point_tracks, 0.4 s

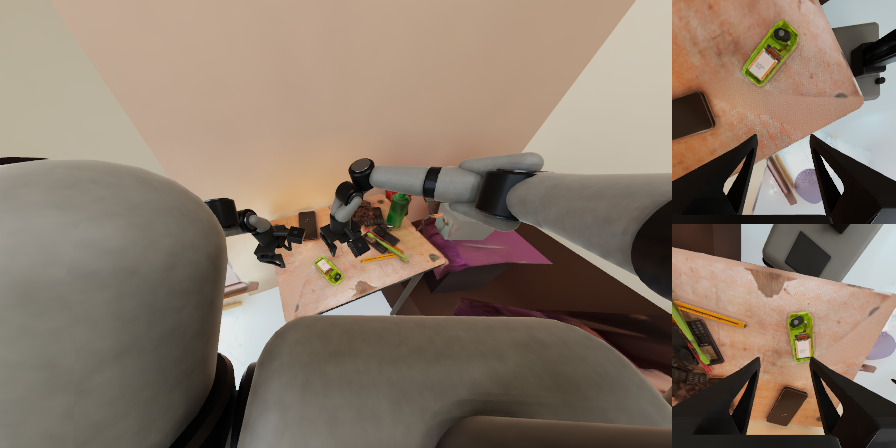R 16 79 591, 4 76 65, -85 36 -38, 59. L -160 104 595, 32 69 65, -14 71 -69, 62. Base. Camera 599, 2 -70 -72
0: (340.3, 219.5, 0.513)
1: (351.4, 244.0, 0.606)
2: (330.2, 254.4, 0.576)
10: (263.7, 231.6, 0.518)
11: (281.0, 268.0, 0.567)
12: (289.4, 246.5, 0.624)
base: (0.000, 0.000, 0.000)

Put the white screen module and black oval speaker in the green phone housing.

done
